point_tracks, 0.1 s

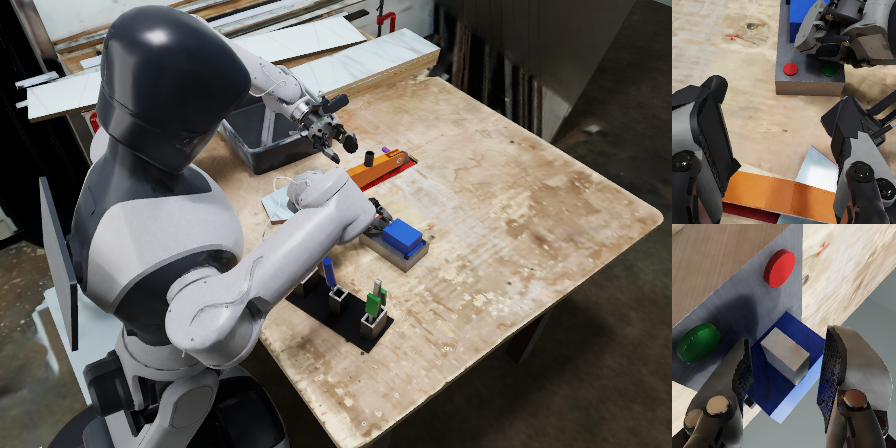R 125 -5 1333, 76 26 60, 48 -84 -25, 39. L 26 -185 1337, 70 70 -16, -66 55 -51, 55. Camera 1037, 0 -69 -73
0: (349.4, 209.7, 1.261)
1: (377.6, 231.5, 1.340)
2: (388.8, 212.8, 1.325)
10: (314.5, 124.0, 1.356)
11: (336.3, 161.1, 1.318)
12: (354.9, 147.6, 1.356)

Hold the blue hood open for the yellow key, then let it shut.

0: (345.0, 207.9, 1.252)
1: (373.7, 229.9, 1.331)
2: (384.9, 211.0, 1.316)
10: (314.5, 124.0, 1.356)
11: (336.1, 161.2, 1.318)
12: (354.9, 147.5, 1.357)
